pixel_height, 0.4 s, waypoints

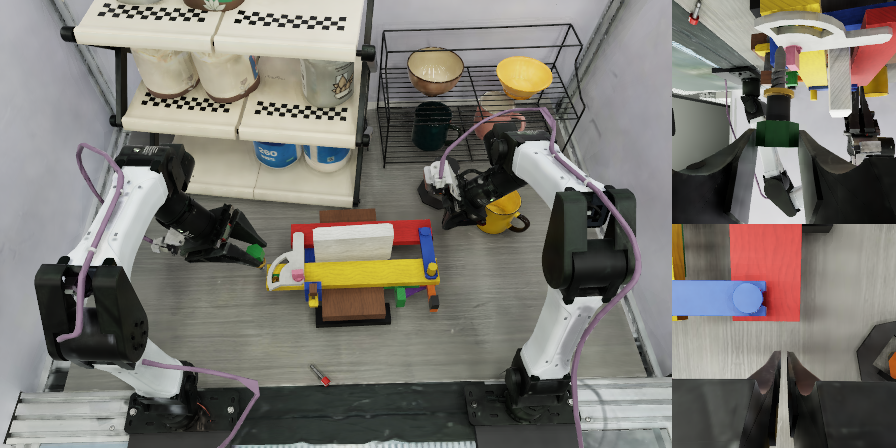R 215 861 541, -67 74 -2, -3 -1 100, 4. L -155 758 416, 56 82 -13, 22 0 98, 32. Camera 953, -1 85 53, 100 1 0

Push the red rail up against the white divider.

R435227084499501502501 L253253195500500500468
